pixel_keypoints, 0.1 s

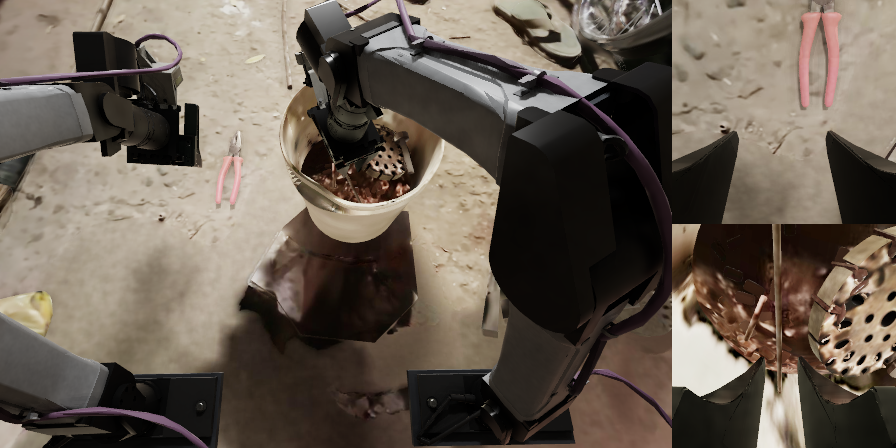R 22 -98 573, -9 14 98, 91 -40 14, 24. L -286 -120 623, 2 -12 99, 100 7 -2, 66. Camera 696, 1 -35 -94

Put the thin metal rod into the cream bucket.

R538289265501356317532337321 L306394500368405500322400500
